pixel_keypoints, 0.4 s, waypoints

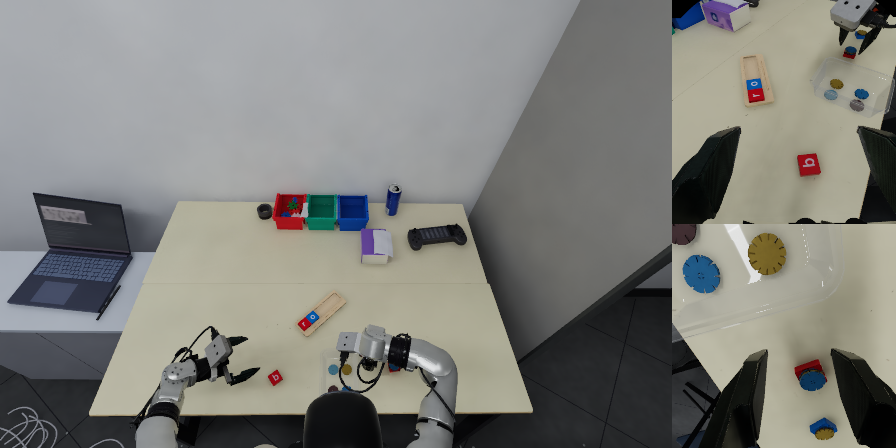R 94 376 943, 1 62 78, 25 -76 60, 44. L -218 328 859, 79 -7 61, 51 64 -58, 83. Camera 1029, 0 -65 -76

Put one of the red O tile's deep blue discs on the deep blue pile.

R563679513553720509561684512 L365717500423723497406667502
